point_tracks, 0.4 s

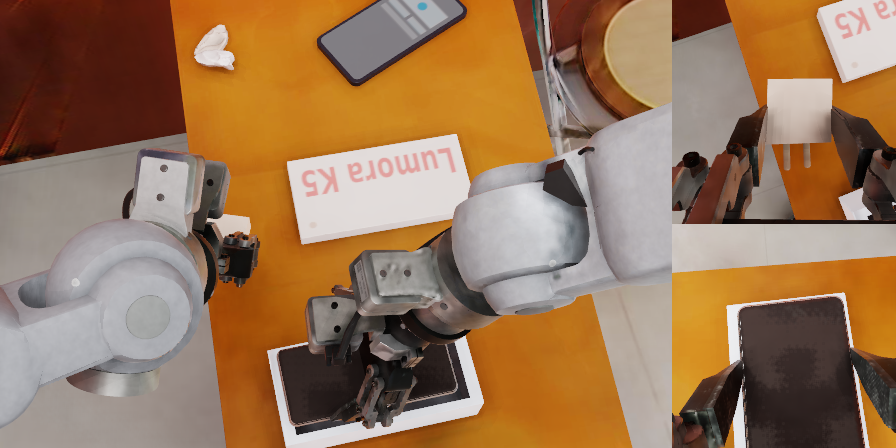R -7 142 875, -45 45 77, -22 -89 39, 74. L -106 13 880, 8 -12 99, 99 15 -6, 40. Camera 925, 0 -41 -91
0: (393.5, 331.0, 0.782)
1: (340.0, 427.2, 0.857)
2: (318.1, 330.4, 0.893)
10: (192.0, 257.5, 0.761)
11: (253.6, 242.9, 0.878)
12: (190.4, 233.1, 0.882)

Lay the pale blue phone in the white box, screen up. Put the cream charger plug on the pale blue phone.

0: (415.3, 332.4, 0.799)
1: (341.5, 407.6, 0.871)
2: (329.2, 353.6, 0.893)
10: (191.8, 257.2, 0.761)
11: (232.3, 239.4, 0.879)
12: (211.3, 236.1, 0.881)
